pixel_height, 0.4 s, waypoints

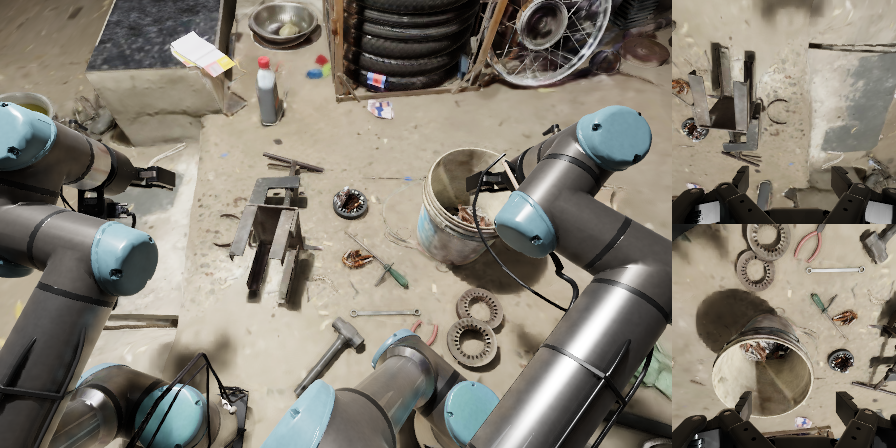R 317 567 466, -3 88 47, -100 -3 -1, 87. L -361 551 461, 0 87 50, -100 2 -2, 88. Camera 989, 1 83 56, 100 -1 0

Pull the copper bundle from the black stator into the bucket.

L181173408500517513500
